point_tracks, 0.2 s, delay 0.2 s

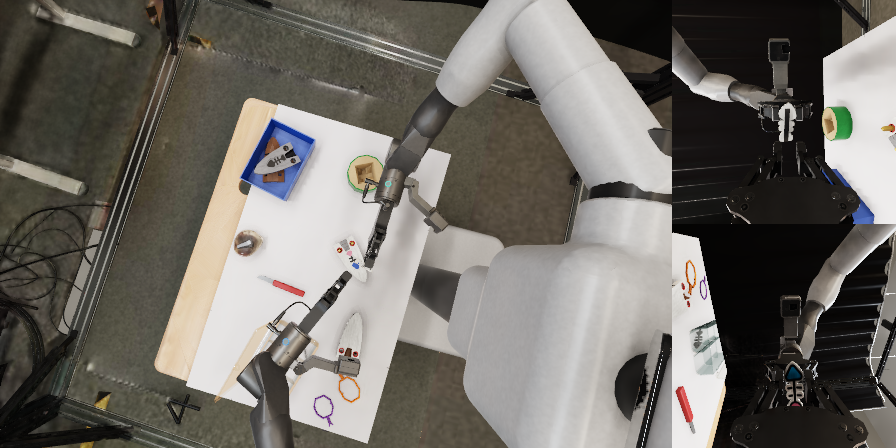R 69 83 698, -32 93 -20, 5 -19 -98, 21. L 21 110 691, 64 -74 20, -8 20 98, 16. Camera 927, -1 -6 -100
0: (385.1, 211.1, 0.722)
1: (367.2, 264.1, 0.719)
2: (370.1, 262.7, 0.678)
10: (308.5, 322.8, 0.666)
11: (345.2, 276.9, 0.708)
12: (347.1, 276.1, 0.673)

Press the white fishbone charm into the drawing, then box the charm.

0: (385.1, 211.1, 0.722)
1: (367.8, 263.7, 0.708)
2: (369.3, 263.1, 0.689)
10: (309.5, 321.3, 0.665)
11: (346.5, 275.7, 0.706)
12: (348.5, 274.9, 0.672)
